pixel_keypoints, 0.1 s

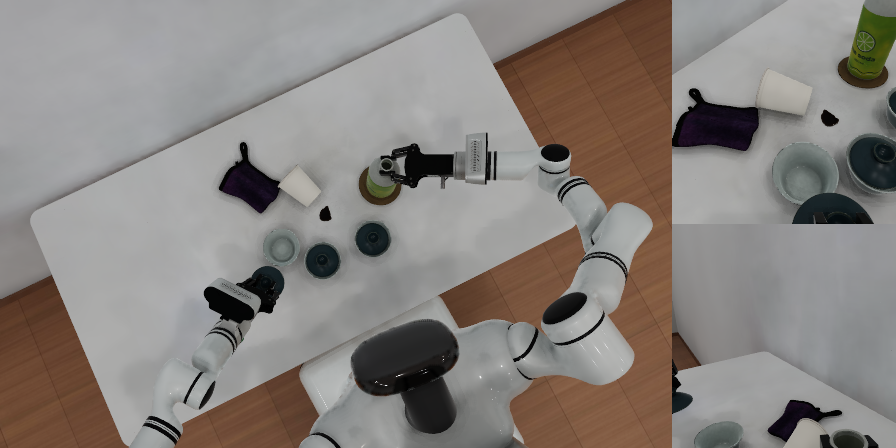R 106 -120 1239, -97 -2 26, 6 -99 14, 26. L -150 126 1255, 27 -42 87, 90 43 -7, 26. Camera 1402, 0 -14 -99

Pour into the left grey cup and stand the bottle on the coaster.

R609413501549438498551389501 L406636500437594500422584500
